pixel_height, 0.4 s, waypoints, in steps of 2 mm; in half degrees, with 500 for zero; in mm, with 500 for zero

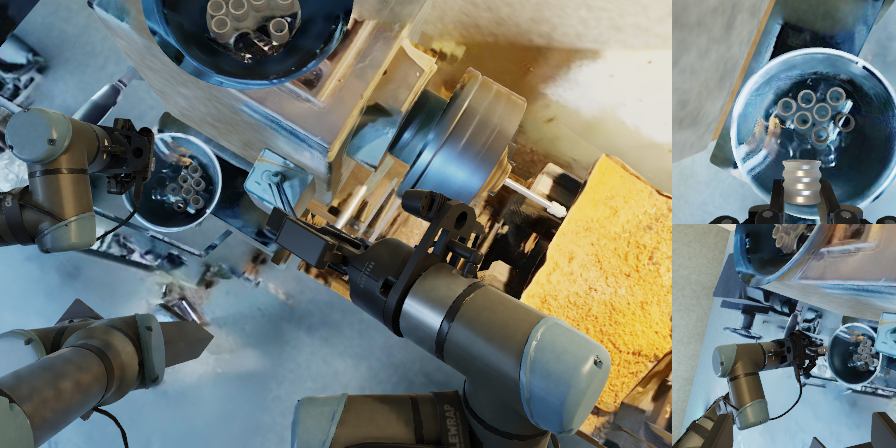R -39 564 101, -67 55 50, 61 79 -6, 88. L -372 955 290, 9 98 16, -10 17 -98, 25. Camera 1876, 0 98 18, 100 0 0

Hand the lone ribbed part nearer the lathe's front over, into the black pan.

R300225656500500500500 L152169416500500506475
